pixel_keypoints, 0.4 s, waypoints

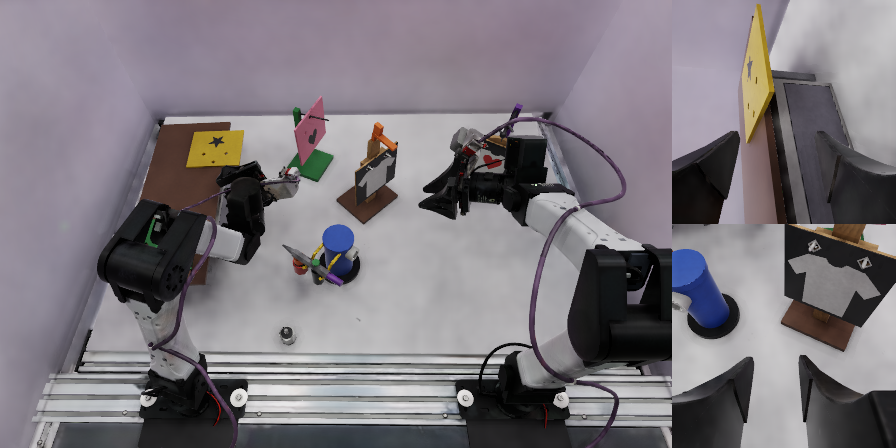R 185 -59 812, -90 -12 42, 34 -79 51, 38. L -239 -108 945, -18 -69 70, 37 61 70, 64. Camera 827, -3 -54 -84

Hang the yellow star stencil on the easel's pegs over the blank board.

R651465500586471502593444498 L400476503408441498390409502
